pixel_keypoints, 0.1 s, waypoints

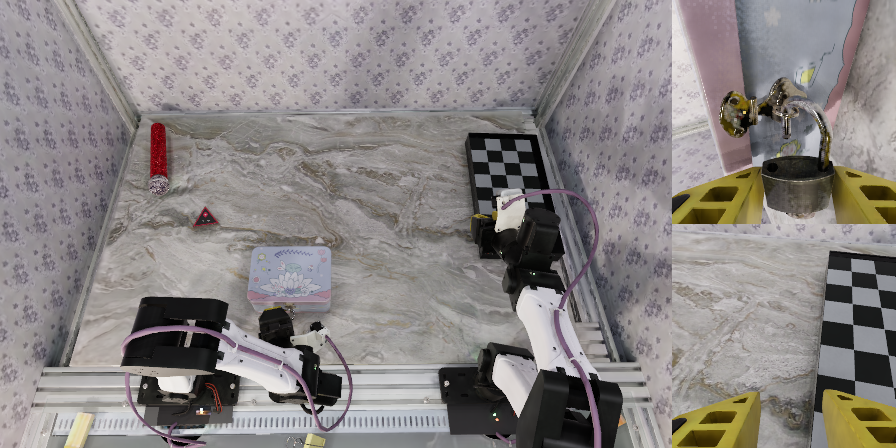R 322 -13 946, -12 -50 86, 99 -13 6, 30. L -128 200 934, -21 -48 85, 9 86 50, 31. Camera 952, -1 -51 -86

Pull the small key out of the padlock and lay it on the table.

R675538499636494497660488499 L452705496447644486445633502
